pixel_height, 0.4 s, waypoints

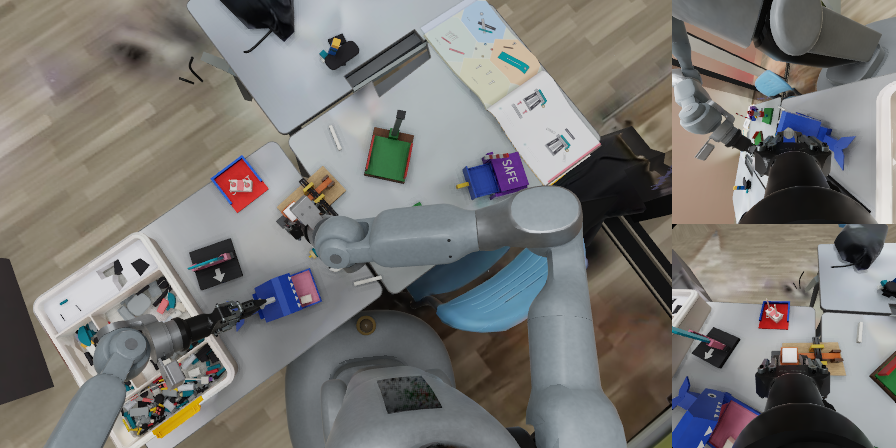R -100 1112 190, -36 87 34, 73 3 68, 46. L -167 1037 -29, 78 55 30, -40 81 -43, 25. Camera 1165, 0 99 15, 100 0 0

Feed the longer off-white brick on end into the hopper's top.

R300225090502483508501 L260304128500500500490
